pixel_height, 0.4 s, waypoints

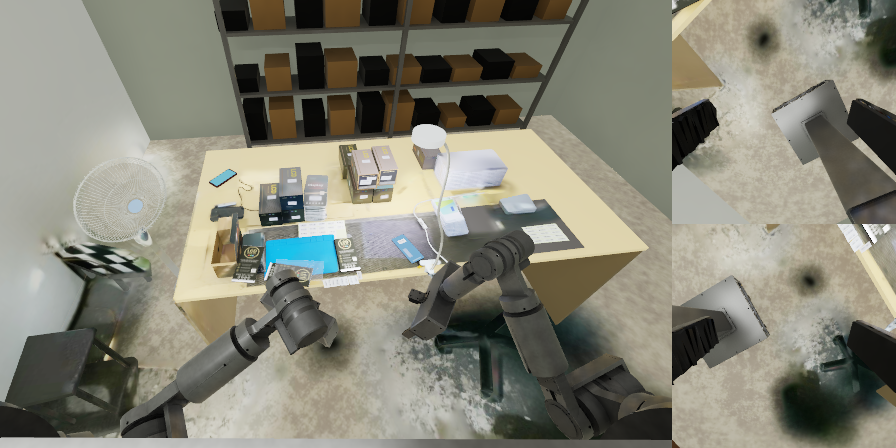R 204 760 374, -22 97 13, 50 0 87, 96. L -66 775 343, 9 99 15, 87 0 -50, 96. Base. Camera 1167, 0 74 68, 100 0 0

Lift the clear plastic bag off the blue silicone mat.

R415317407500500500499 L309332392500500500500 B517512496
